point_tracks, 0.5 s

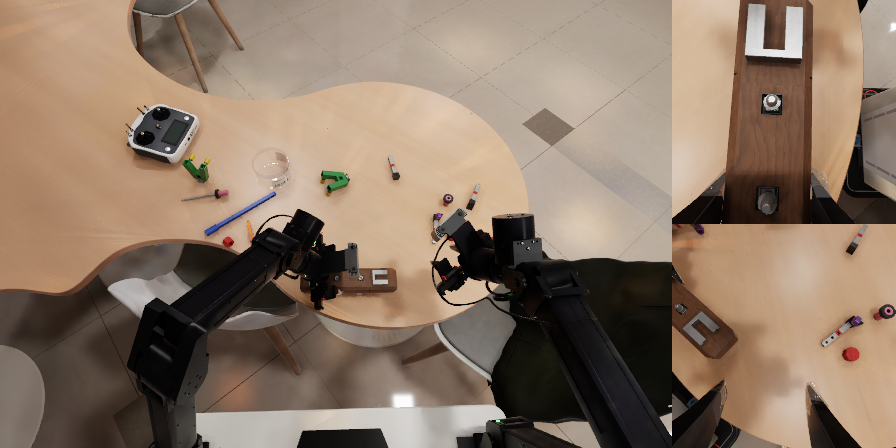R 222 66 767, -38 -5 92, 78 -55 30, 54. L 2 129 870, 53 40 75, 1 88 -47, 52. Camera 877, -1 -48 -88
0: (491.0, 265.2, 0.656)
1: (433.0, 267.1, 0.756)
2: (458.5, 246.1, 0.777)
10: (306.1, 263.6, 0.779)
11: (336.9, 295.4, 0.853)
12: (336.6, 265.6, 0.887)

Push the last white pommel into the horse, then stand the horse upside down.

0: (491.0, 265.1, 0.656)
1: (433.1, 267.0, 0.756)
2: (458.4, 246.1, 0.777)
10: (306.4, 263.4, 0.782)
11: (337.9, 293.5, 0.855)
12: (337.7, 267.5, 0.885)
